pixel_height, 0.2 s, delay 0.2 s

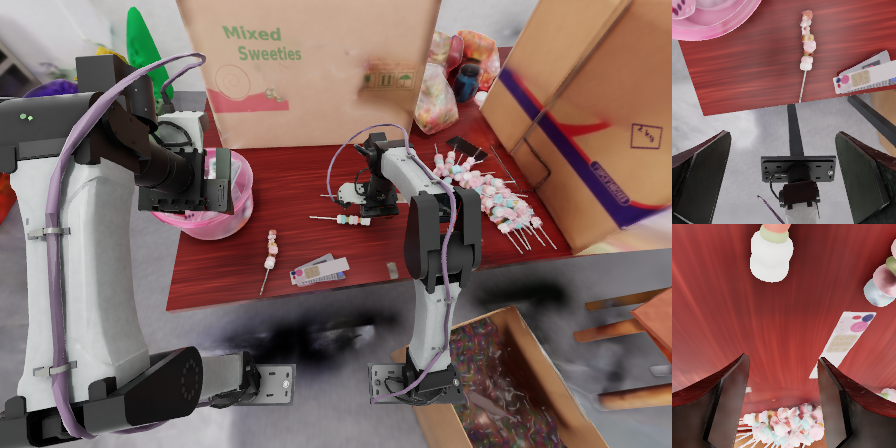R 156 630 444, 2 99 11, -12 -11 99, 55. L -232 386 272, 1 88 47, 100 0 -1, 87. Camera 700, 1 85 52, 100 -1 0

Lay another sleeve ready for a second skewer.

R372216088500497500499 L205207314
